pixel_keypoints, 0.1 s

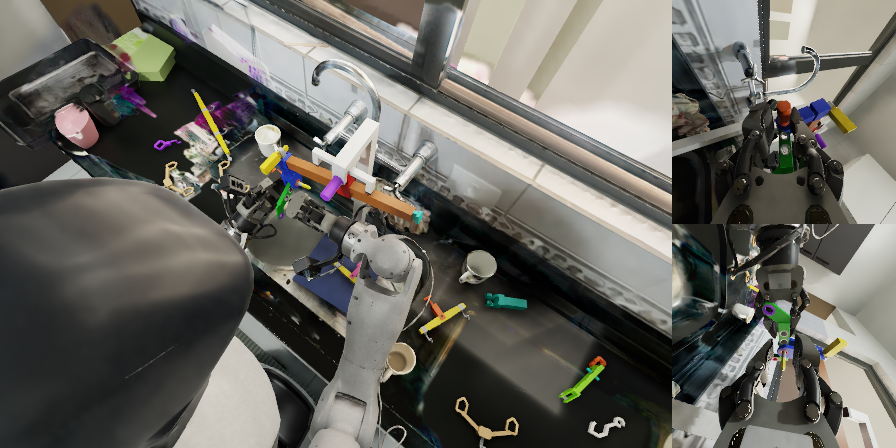R -86 -41 805, -80 -44 41, -35 -22 -91, 28. L -126 -104 837, 63 -76 -12, -38 -17 -91, 16. Camera 931, 0 -45 -89

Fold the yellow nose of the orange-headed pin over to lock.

R505517501469474498459468506 L411492500441428509446432491
